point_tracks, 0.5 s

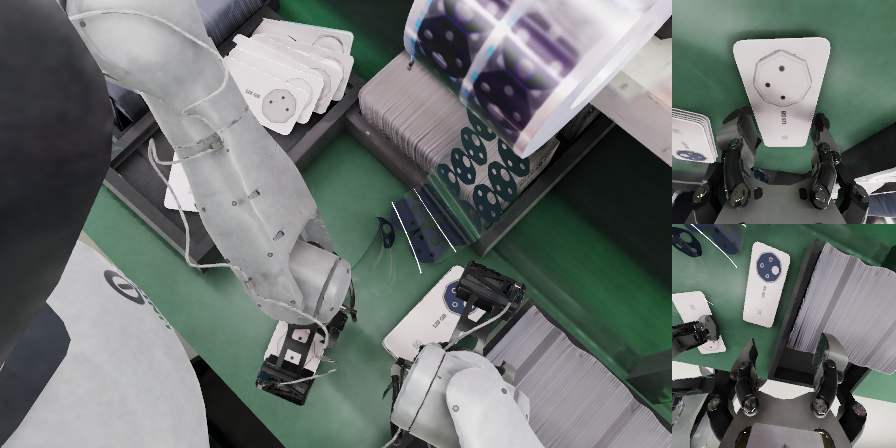R 157 173 808, 21 5 98, 89 40 -21, 81. L -40 134 955, 0 32 95, -93 -35 12, 71. Camera 965, 0 -32 -95
0: (462.5, 385.0, 0.690)
1: (426.6, 347.9, 0.818)
2: (504.2, 385.3, 0.797)
10: (304.5, 299.4, 0.841)
11: (279.5, 305.5, 0.960)
12: (337.7, 328.3, 0.950)

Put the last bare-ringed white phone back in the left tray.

0: (462.4, 384.9, 0.690)
1: (426.2, 347.7, 0.818)
2: (504.4, 385.4, 0.797)
10: (298.1, 286.4, 0.807)
11: (274.5, 295.4, 0.925)
12: (330.7, 316.9, 0.916)
